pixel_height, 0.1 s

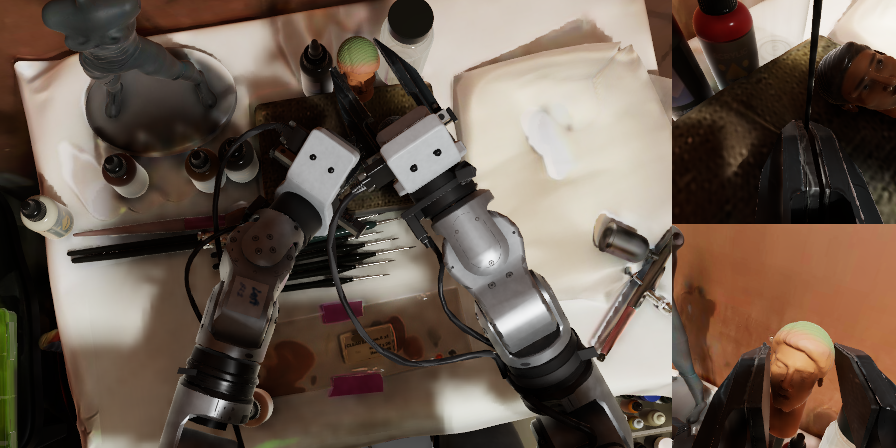R 20 650 235, -55 -7 83, 83 -20 52, 34. L 22 837 218, 53 44 72, 81 -2 -59, 2. Camera 870, 0 99 16, 100 0 0

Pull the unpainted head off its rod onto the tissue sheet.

R362058237501500500466 L357149027497500503498
